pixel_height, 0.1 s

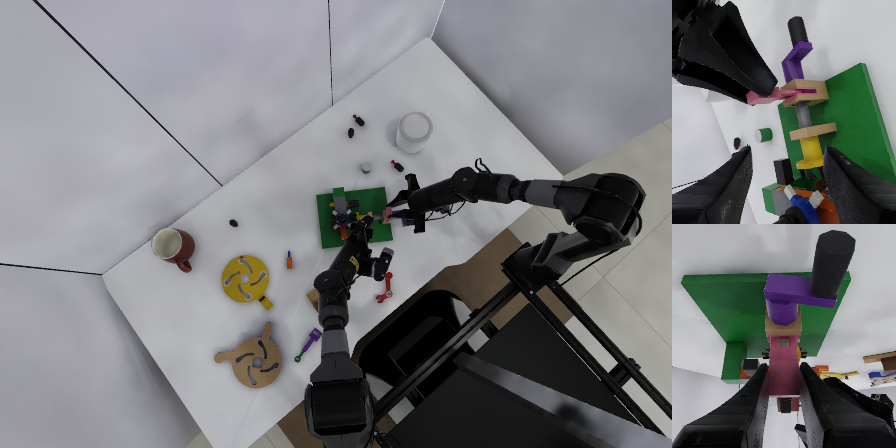R 146 919 219, -64 77 -8, 12 0 -99, 21. L 76 908 169, 39 60 70, -12 78 -61, 52. Camera 1022, 0 98 20, 100 0 0

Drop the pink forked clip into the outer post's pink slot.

R393211093501500500489 L367229113500500500499
